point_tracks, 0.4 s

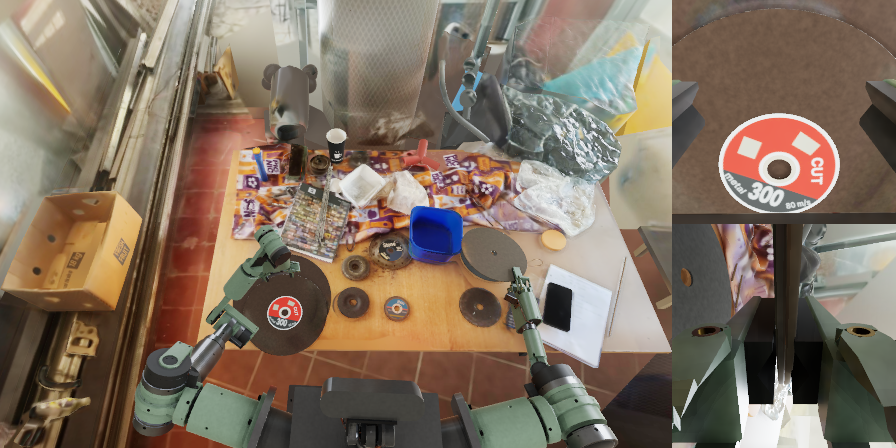R 593 164 1317, 8 -74 67, 15 -66 -74, 6. L -197 184 1385, 0 47 88, 98 -17 9, 74. Camera 1364, -1 -53 -85
0: (523.5, 305.1, 1.236)
1: (513.2, 275.7, 1.326)
2: (517.0, 271.3, 1.307)
10: (274.8, 263.6, 1.279)
11: (292.8, 274.5, 1.389)
12: (266.1, 279.2, 1.381)

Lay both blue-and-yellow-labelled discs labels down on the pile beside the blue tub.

0: (523.8, 294.6, 1.311)
1: (518.6, 269.2, 1.403)
2: (520.7, 265.5, 1.389)
10: (274.8, 263.5, 1.279)
11: (293.1, 274.4, 1.389)
12: (265.9, 279.3, 1.380)
